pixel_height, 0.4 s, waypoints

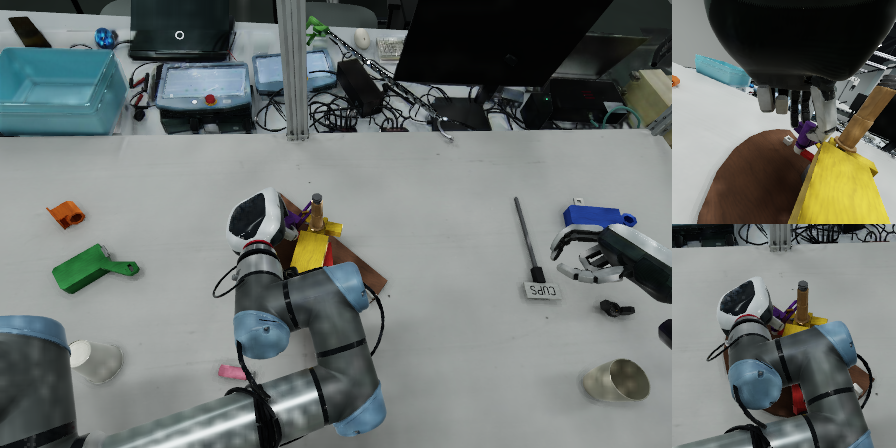R 461 618 300, -97 19 11, 15 24 96, 36, tips -29 110 191, -30 161 192, -52 159 185, -19 106 114, -62 116 85. L -69 721 426, 72 53 46, 53 3 -85, 21, tips -66 -109 174, -63 -151 176, -84 -159 173, -37 -102 119, -79 -117 77. Camera 844, 4 86 50, 100 -5 0

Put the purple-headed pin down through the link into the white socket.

R562258226501500499504t500500500i500500500m500500500r500500500 L288221123500500500505t500500500i500500500r500500500
